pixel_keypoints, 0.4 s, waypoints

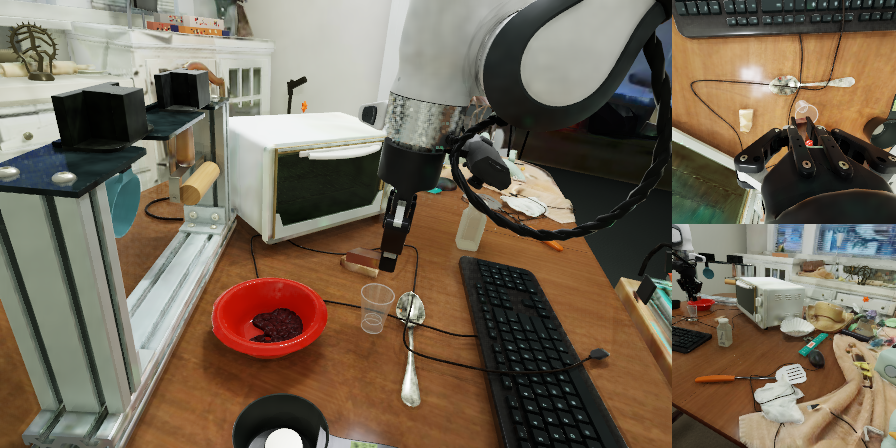R 73 48 517, -13 88 45, -23 41 -88, 22. Camera 374, 10 -89 -45

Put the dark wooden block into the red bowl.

R459459341455589344453604375
